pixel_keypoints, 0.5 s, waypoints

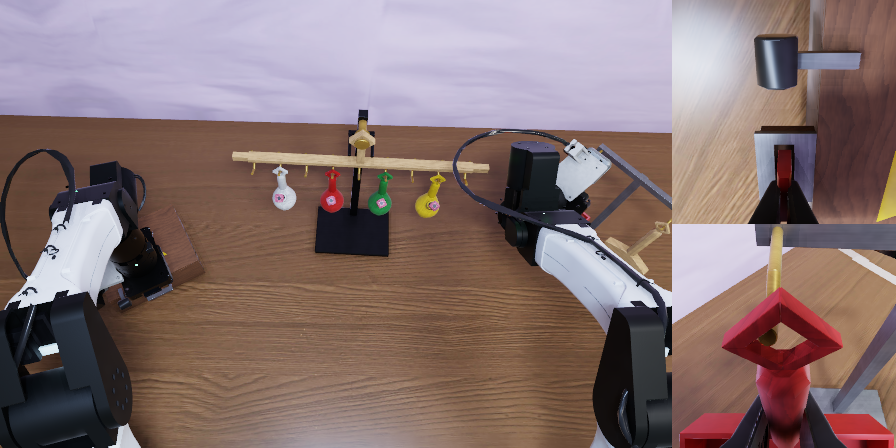R 390 -64 816, 71 -28 65, 63 67 -39, 14. L -299 98 817, -1 48 88, -48 -77 42, 6. Camera 849, 2 -47 -88

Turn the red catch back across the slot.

R701470500727437497738449503 L296543500324582498318598500
